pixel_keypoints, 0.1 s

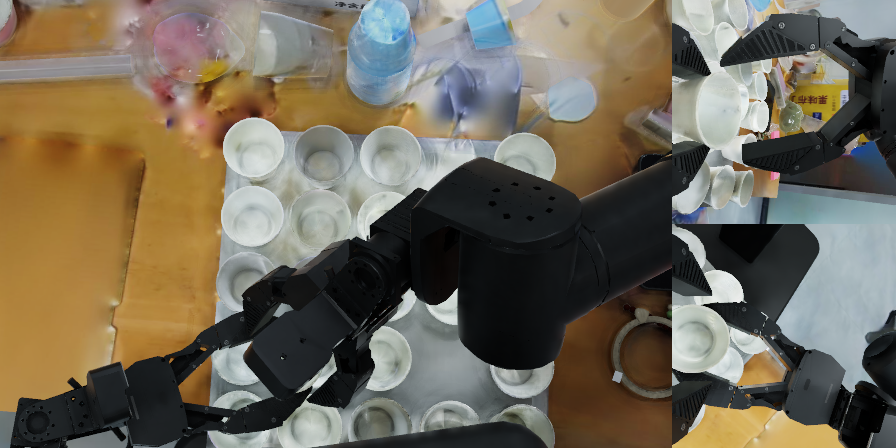R -46 129 892, -35 47 81, -68 -73 13, 80. L -42 135 935, 92 -26 29, 32 93 -17, 59. Camera 1060, 0 -18 -98

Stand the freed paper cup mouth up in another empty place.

R494628507487763506416642507 L343755500469752501447649499
